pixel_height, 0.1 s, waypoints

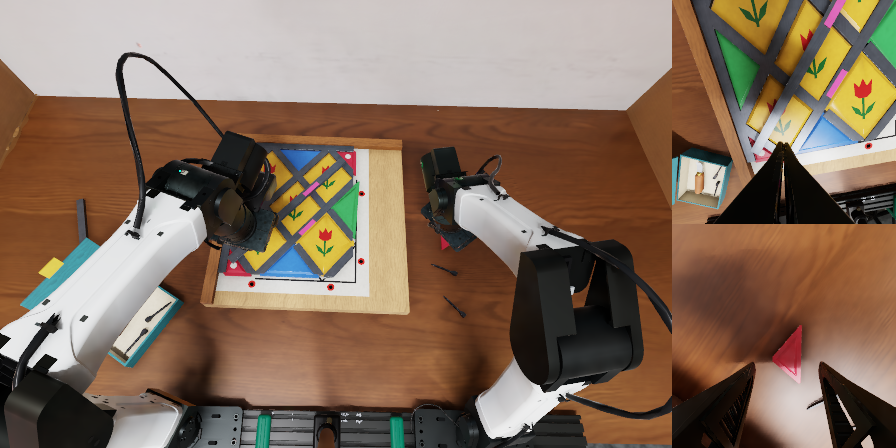R 259 697 332, 36 90 24, 57 -1 -82, 64. L -136 598 264, 6 98 21, 97 0 -26, 0. Camera 751, 1 90 43, 100 -2 0

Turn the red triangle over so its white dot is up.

R454227055508502488501 L231235157505488498500
